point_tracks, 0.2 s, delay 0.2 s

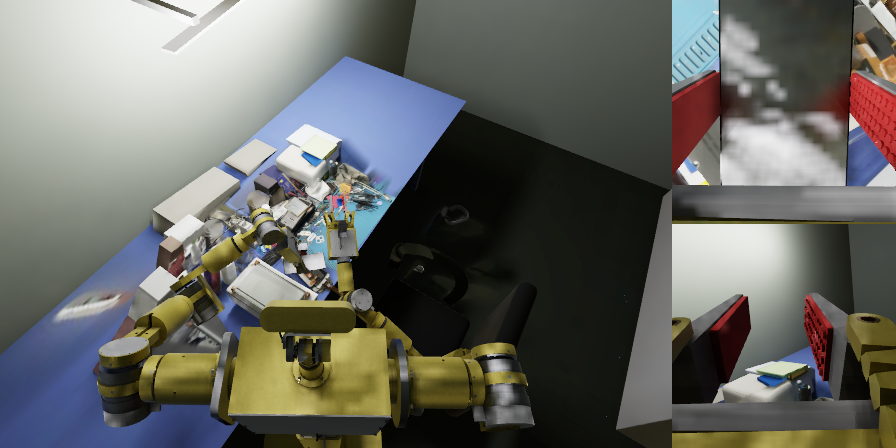R 6 -79 1253, -9 -94 34, 99 -3 17, 34. L -116 149 1432, 33 49 81, 19 80 -56, 71. Camera 1312, 1 -57 -82
0: (341.0, 234.4, 1.212)
1: (329.6, 200.6, 1.249)
2: (345.6, 200.3, 1.258)
10: (292.2, 249.4, 1.335)
11: (307.4, 273.4, 1.406)
12: (304.0, 252.9, 1.457)

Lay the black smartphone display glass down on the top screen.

0: (341.0, 234.4, 1.212)
1: (329.4, 200.6, 1.249)
2: (345.9, 200.3, 1.258)
10: (292.5, 251.3, 1.344)
11: (307.4, 273.8, 1.418)
12: (304.2, 255.8, 1.463)
